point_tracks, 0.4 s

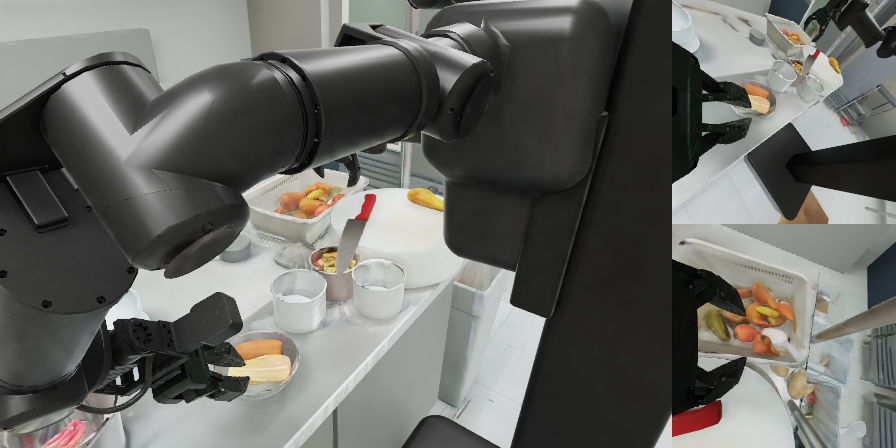R -3 -118 1356, -7 65 76, 91 35 -21, 78. L -148 230 703, 40 35 85, 39 77 -50, 20. Camera 685, -1 -87 -48
0: (337.9, 154.0, 1.265)
1: (320.2, 179.4, 1.367)
2: (349.9, 190.1, 1.346)
10: (188.2, 366.2, 0.601)
11: (244.3, 384.7, 0.693)
12: (236.8, 360.3, 0.713)

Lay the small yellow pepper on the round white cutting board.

0: (330.3, 150.7, 1.303)
1: (309.1, 174.2, 1.398)
2: (336.6, 188.6, 1.379)
10: (188.1, 366.1, 0.601)
11: (244.1, 384.8, 0.693)
12: (236.6, 360.2, 0.713)
